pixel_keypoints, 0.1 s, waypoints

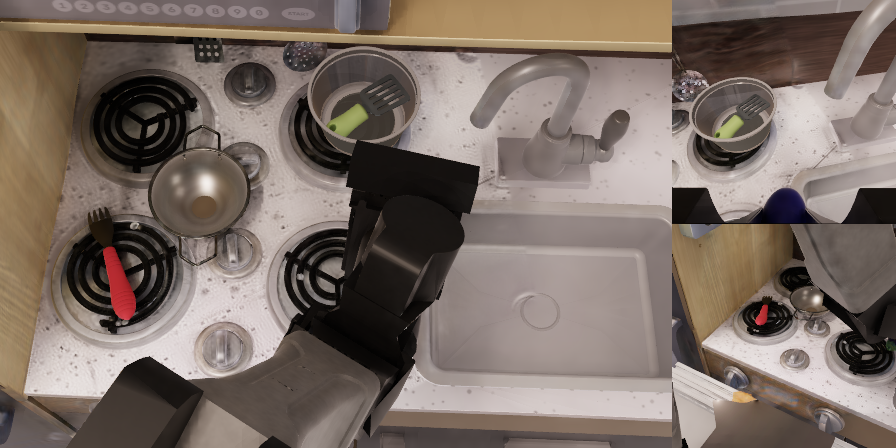R 58 5 802, 19 -58 79, 97 22 -7, 33. Camera 798, 0 -41 -91

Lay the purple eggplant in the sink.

R613670506603522499626525502
